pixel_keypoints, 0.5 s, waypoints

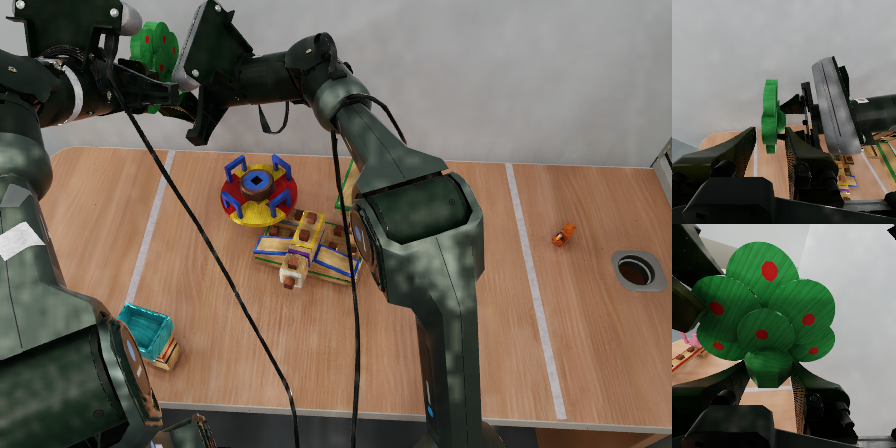R -219 -176 712, -90 2 43, 17 -90 39, 46. L -235 -169 625, 17 -33 93, 98 13 -13, 36. Camera 712, 0 -58 -81

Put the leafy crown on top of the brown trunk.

R411287501334314514339296489 L222303465316293471267285472
